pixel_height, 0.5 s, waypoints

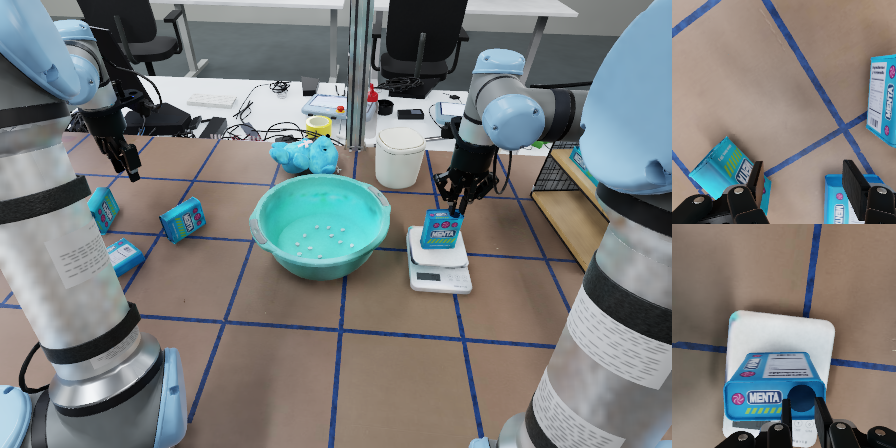R 274 526 639, 0 100 0, 100 0 7, 21. L -492 519 750, 0 100 0, 80 0 -60, 61. Camera 674, 1 67 74, 100 -1 0

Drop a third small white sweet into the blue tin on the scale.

R367208155500526500499 L127173154500500500501
